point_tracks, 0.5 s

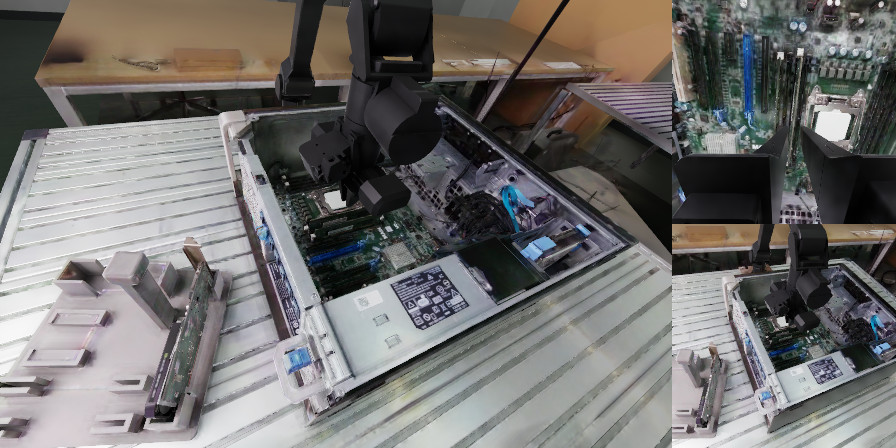R 21 -43 444, -14 65 75, -48 -70 52, 12. Camera 398, 14 -64 -75
0: (364.0, 132.9, 0.354)
1: (353.4, 204.4, 0.436)
2: (343.8, 192.0, 0.452)

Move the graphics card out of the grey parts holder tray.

0: (355.5, 69.7, 0.286)
1: (348.7, 169.2, 0.367)
2: (330.8, 159.4, 0.378)
